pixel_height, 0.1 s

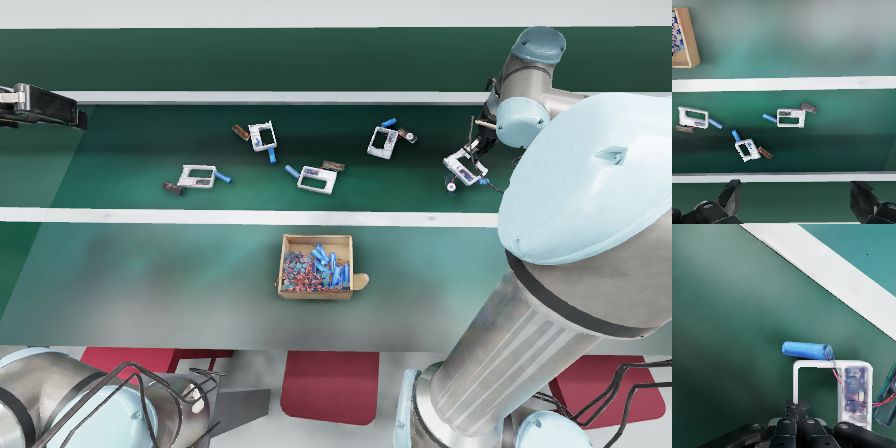R 327 703 501, 0 100 0, -82 0 -57, 3. L -378 342 310, 2 88 47, -100 0 5, 87. Camera 766, -2 91 42, 100 2 0

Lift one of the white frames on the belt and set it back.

R472164039500500500498 L051121424500500500501
